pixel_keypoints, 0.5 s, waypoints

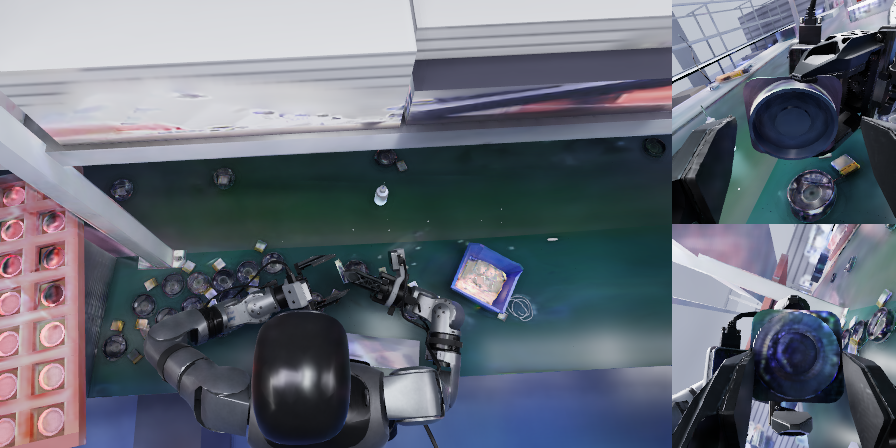R 24 101 912, -92 -38 -2, -4 4 100, 48. L 3 103 910, 93 -37 6, 37 93 -1, 70. Camera 1000, 0 -36 -93

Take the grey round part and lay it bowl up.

R565607500513576503511572497 L449605499510596499496548499
